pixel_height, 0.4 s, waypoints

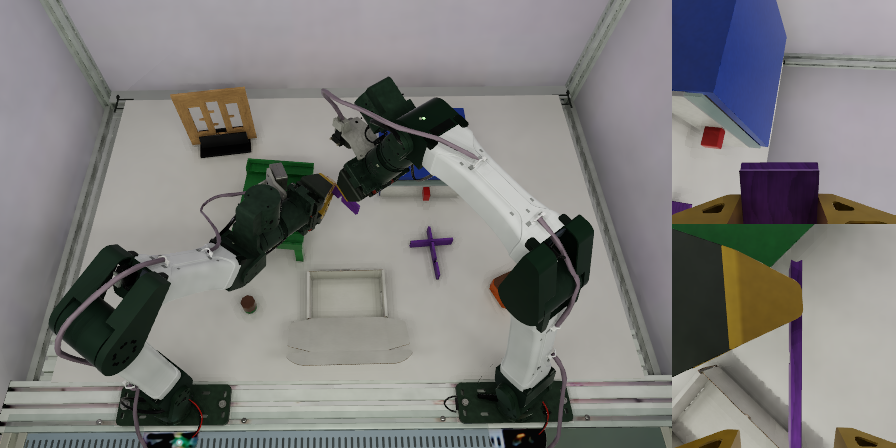R 27 737 497, -42 89 18, 73 21 65, 29. L -22 789 525, 67 23 71, 17 -97 15, 23. Camera 954, -1 87 50, 100 1 0

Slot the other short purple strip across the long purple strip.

R354185217501500500501 L328188171501500499495
